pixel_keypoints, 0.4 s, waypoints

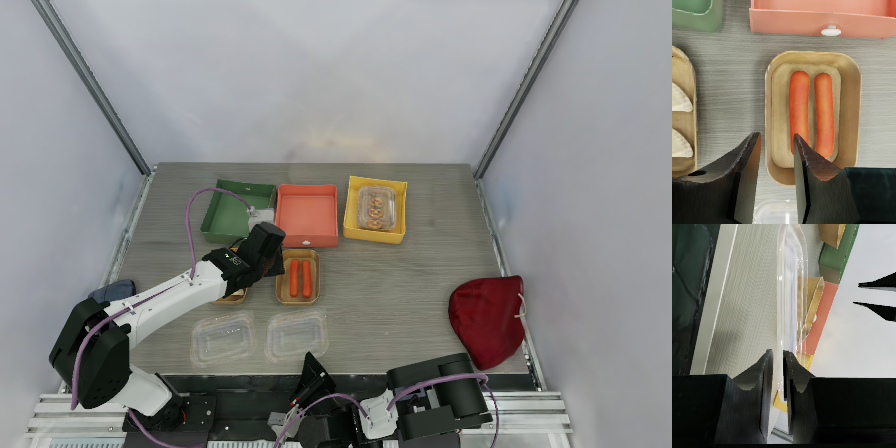R -67 329 850, -60 -39 70, -26 -73 -63, 7. L -158 96 913, 7 -16 98, 99 -8 -9, 26. Camera 940, 3 -55 -83

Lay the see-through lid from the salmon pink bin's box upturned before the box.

R500764508471711502470704508 L426575494450552493429554495
